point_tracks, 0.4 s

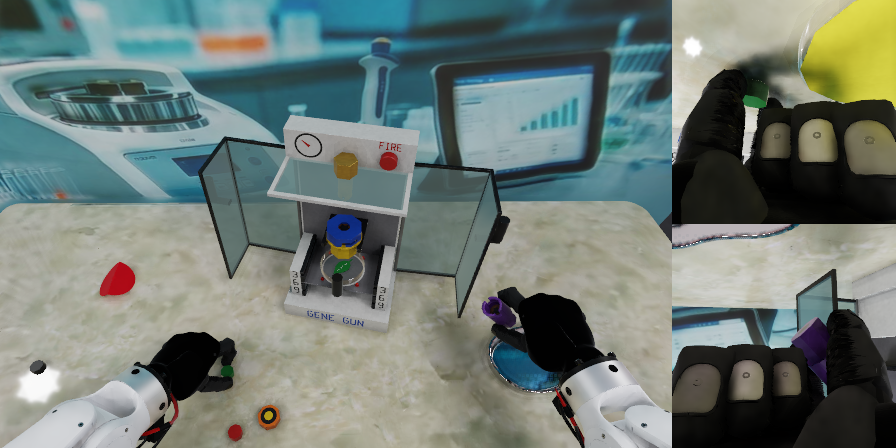R 273 151 687, -50 9 86, -40 86 -32, 24, tips -35 -109 211, -35 -154 210, -15 -109 143, -2 -110 132, 8 -111 124. L -188 256 733, 61 47 64, -18 -71 68, 17, tips -21 114 208, -23 152 206, -10 112 139, 3 112 130, 13 114 120. Camera 715, 0 -70 -72
0: (575.6, 324.6, 0.584)
1: (506.3, 303.9, 0.694)
2: (499.1, 328.7, 0.680)
3: (-0.035, -0.109, 0.211)
4: (-0.035, -0.154, 0.210)
5: (-0.015, -0.109, 0.143)
6: (-0.002, -0.110, 0.132)
7: (0.008, -0.111, 0.124)
10: (168.9, 351.9, 0.655)
11: (228.1, 360.7, 0.745)
12: (228.3, 380.7, 0.720)
13: (-0.021, 0.114, 0.208)
14: (-0.023, 0.152, 0.206)
15: (-0.010, 0.112, 0.139)
16: (0.003, 0.112, 0.130)
17: (0.013, 0.114, 0.120)

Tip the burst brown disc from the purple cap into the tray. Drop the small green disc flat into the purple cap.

0: (625.9, 318.4, 0.613)
1: (556.0, 315.2, 0.723)
2: (556.4, 331.0, 0.714)
4: (-0.036, -0.154, 0.210)
10: (169.0, 352.0, 0.655)
11: (228.3, 364.8, 0.740)
12: (228.3, 376.4, 0.725)
